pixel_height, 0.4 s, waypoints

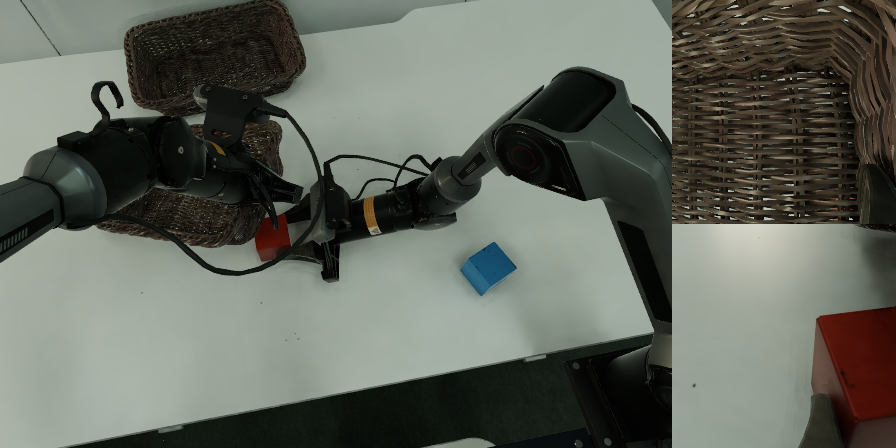R -76 662 287, -91 41 -4, -5 -1 100, 52. L -97 531 301, 27 90 36, 93 -14 -34, 13. Camera 689, 0 91 42, 100 0 0

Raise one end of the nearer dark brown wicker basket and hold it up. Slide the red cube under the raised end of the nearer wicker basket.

R277236027499502500466 L261186157501500500487
